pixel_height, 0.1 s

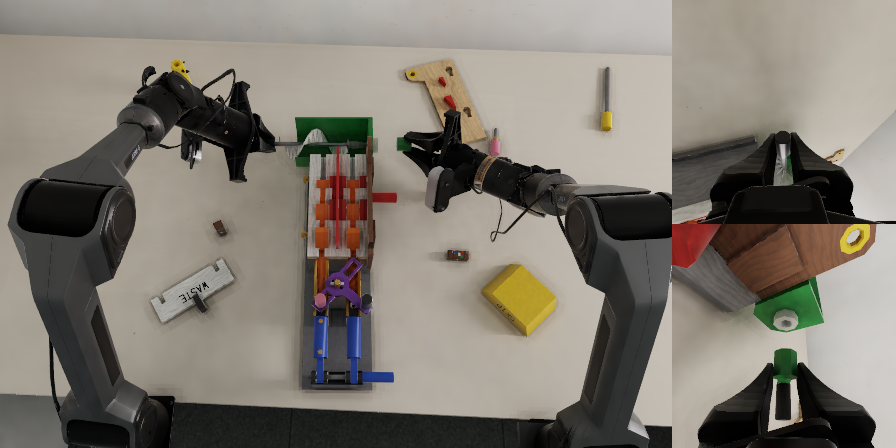R 124 779 465, -76 32 57, 0 -87 49, 22. L -126 774 467, 50 85 19, 2 -23 97, 13. Camera 840, -1 93 38, 100 1 0

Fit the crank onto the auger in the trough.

R412145061500500500485 L269144066500499500487
